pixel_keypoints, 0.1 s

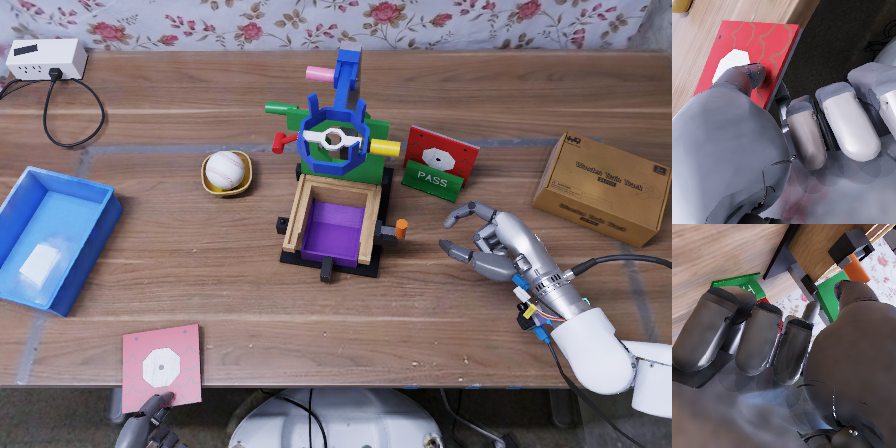R 173 15 816, -86 -3 52, -32 81 -49, 22, tips -45 -145 233, -43 -175 233, -19 -143 134, -1 -140 129, 18 -149 122. L -264 273 830, 46 -74 49, 7 58 81, 5, tips -52 157 220, -52 171 222, -29 149 127, -8 150 123, 8 157 114. Camera 863, -1 -46 -89

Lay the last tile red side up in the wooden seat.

R689520500612497501607533499t500500500i500500500 L283858485335756484331749489t500500500i500500500
